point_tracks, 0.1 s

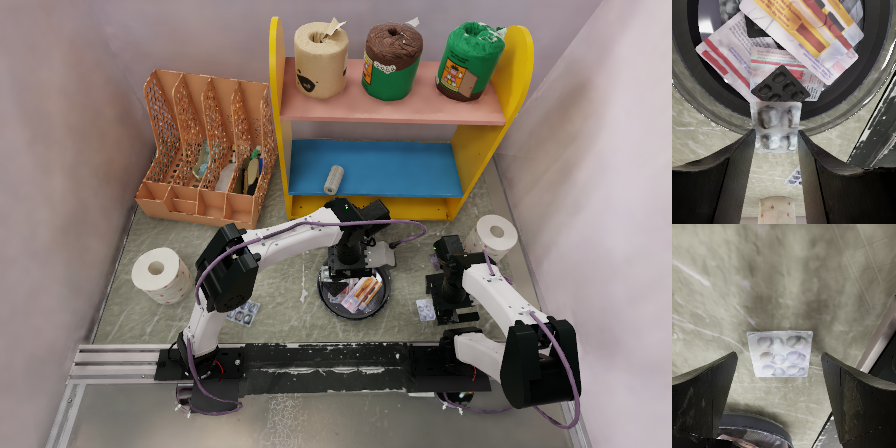R 264 219 967, 15 50 85, 10 85 -52, 81. L 4 121 923, 10 54 83, 2 84 -55, 39. Camera 944, 4 -52 -85
0: (439.5, 290.9, 0.865)
1: (430.9, 288.7, 0.993)
2: (440.0, 325.3, 0.941)
10: (332.5, 248.9, 0.823)
11: (337.9, 282.5, 0.907)
12: (337.4, 261.4, 0.939)

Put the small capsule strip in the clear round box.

0: (438.9, 291.9, 0.867)
1: (429.3, 290.1, 0.995)
2: (438.4, 326.7, 0.942)
10: (337.6, 248.9, 0.823)
11: (342.7, 279.3, 0.913)
12: (341.8, 262.1, 0.938)
